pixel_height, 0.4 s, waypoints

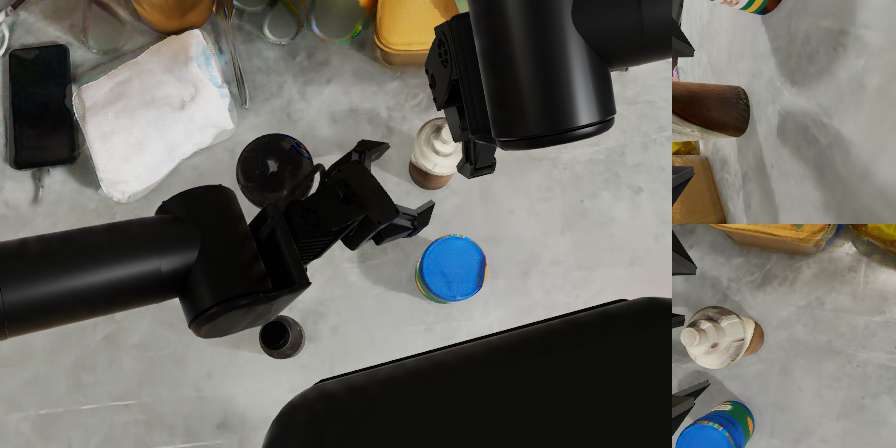R 127 723 233, 0 100 0, 24 0 -97, 87. L 80 828 200, 61 65 46, -60 0 80, 79. Camera 899, 0 98 17, 100 0 0

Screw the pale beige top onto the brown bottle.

R447131164500500500500 L411177056501500498499
